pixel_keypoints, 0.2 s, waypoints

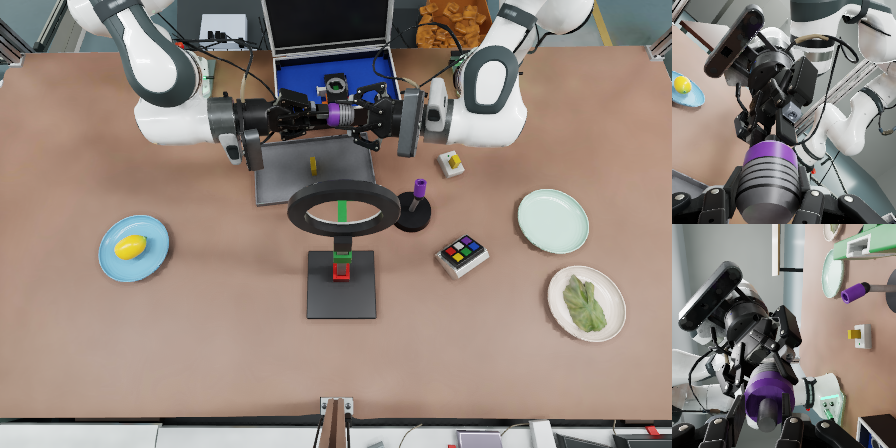R -30 -233 700, 98 -11 19, -14 35 93, 35. L 10 -237 712, -96 -15 23, 4 -91 -41, 49. Camera 943, -1 -33 -94

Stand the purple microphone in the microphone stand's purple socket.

R429342501487326505485348496 L561343498505327507505348484
